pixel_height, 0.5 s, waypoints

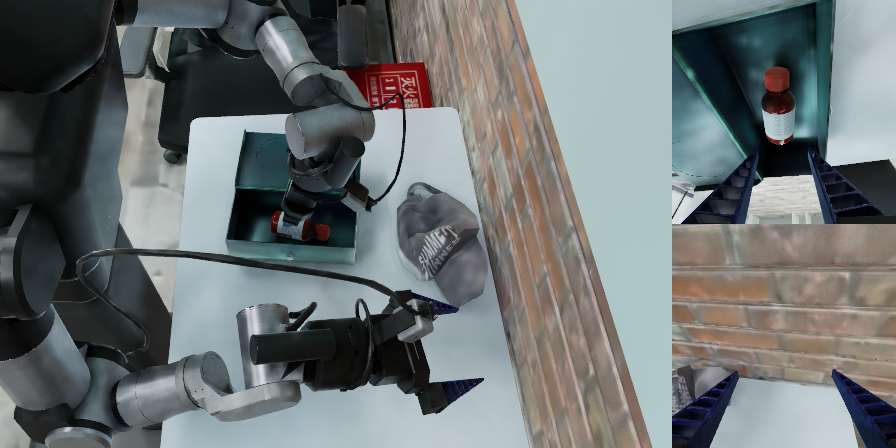R 176 828 330, 94 26 22, 22 1 -97, 103. L -86 963 645, -23 97 11, -23 5 -97, 57. Camera 1057, 0 84 54, 100 0 0

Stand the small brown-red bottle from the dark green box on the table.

L294226027499501501499
